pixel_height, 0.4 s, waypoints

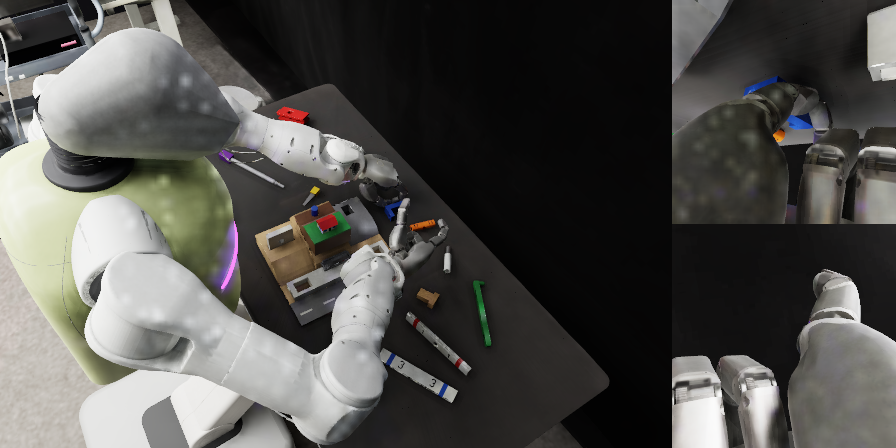R 186 857 674, 12 -10 99, -77 -64 3, 95, tips -55 -39 202, -54 -149 200, -20 -74 103, 1 -77 96, 20 -84 87. L 156 1014 836, 31 94 -12, 84 -22 49, 0, tips -37 89 190, -37 95 190, -20 74 102, 0 76 96, 18 82 86. Camera 1023, 0 80 60, 100 0 0

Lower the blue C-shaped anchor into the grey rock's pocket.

L393206008500500500501
